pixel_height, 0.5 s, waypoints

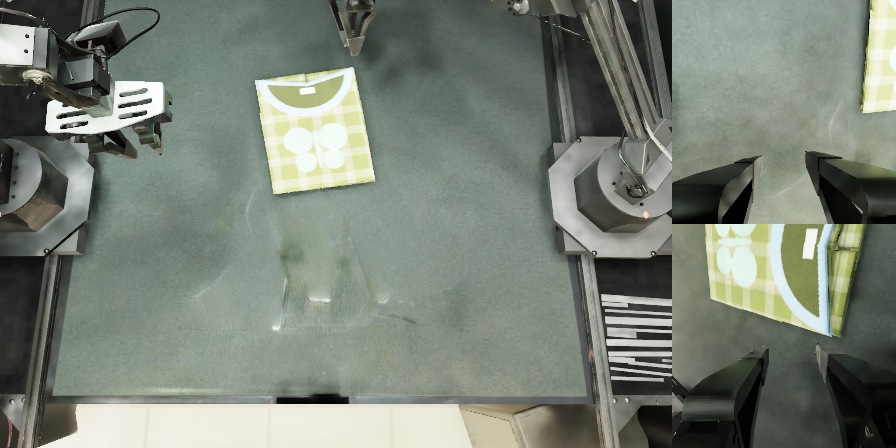R 25 771 530, -4 80 -60, -22 58 79, 34. L -265 689 306, 18 98 2, 98 -18 11, 30. Camera 862, 0 96 28, 100 0 0

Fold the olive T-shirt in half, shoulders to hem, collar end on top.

R378057169541528536501 L145149173500500500501
